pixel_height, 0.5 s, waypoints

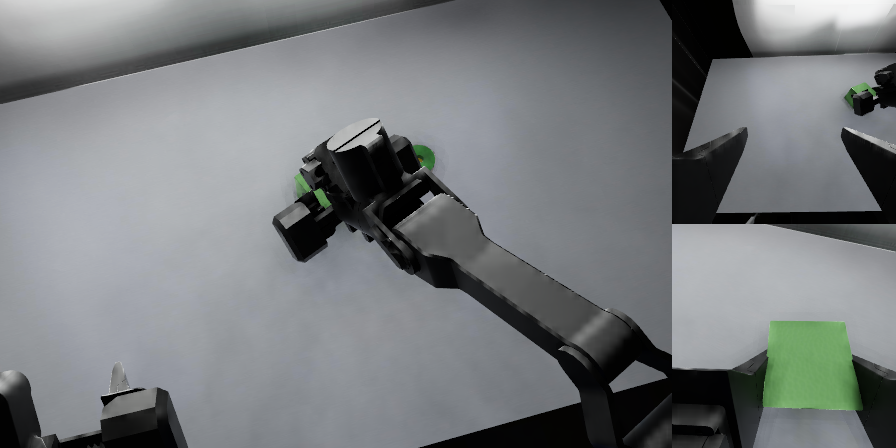R -13 700 334, -43 71 56, 79 0 61, 49. L -206 463 53, -18 66 73, 97 1 23, 86. Camera 744, 0 93 37, 100 0 0

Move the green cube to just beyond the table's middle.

R326188042500500500524
